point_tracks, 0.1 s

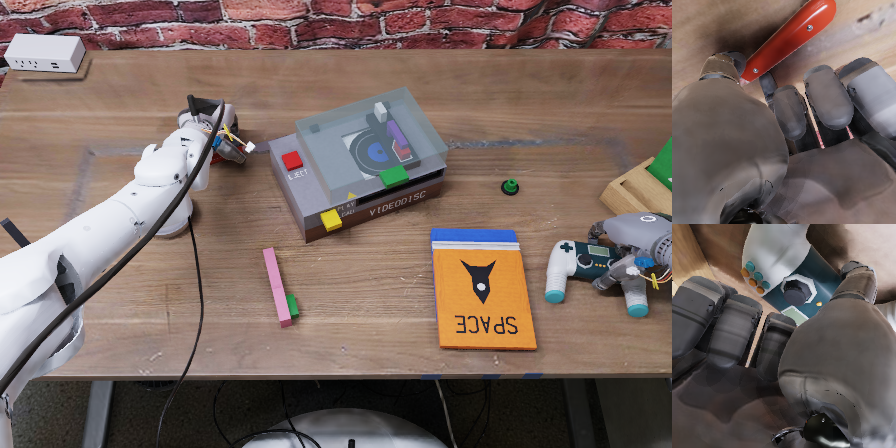R 442 70 969, 7 54 84, -18 84 -52, 63, tips -67 -129 235, -66 -206 236, -28 -144 134, -8 -148 132, 10 -153 129. L -188 -140 1116, 5 47 88, -37 -81 45, 19, tips -65 152 217, -65 180 218, -32 146 134, -10 144 129, 6 152 117. Camera 880, 0 -53 -85
0: (626.7, 227.6, 0.868)
1: (599.7, 244.5, 0.990)
2: (602.5, 288.0, 0.947)
3: (-0.067, -0.129, 0.235)
4: (-0.066, -0.206, 0.236)
5: (-0.028, -0.144, 0.134)
6: (-0.008, -0.148, 0.132)
7: (0.010, -0.153, 0.129)
10: (224.2, 111.2, 1.010)
11: (235.2, 143.5, 1.125)
12: (241.2, 158.7, 1.107)
13: (-0.065, 0.152, 0.217)
14: (-0.065, 0.180, 0.218)
15: (-0.032, 0.146, 0.134)
16: (-0.010, 0.144, 0.129)
17: (0.006, 0.152, 0.117)

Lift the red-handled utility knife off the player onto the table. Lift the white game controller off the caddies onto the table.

0: (627.2, 227.9, 0.868)
1: (599.7, 238.6, 0.997)
2: (603.3, 295.1, 0.941)
3: (-0.071, -0.117, 0.234)
4: (-0.070, -0.218, 0.234)
10: (223.9, 111.1, 1.010)
11: (232.9, 138.3, 1.131)
12: (243.0, 163.8, 1.101)
13: (-0.070, 0.141, 0.220)
14: (-0.070, 0.192, 0.220)
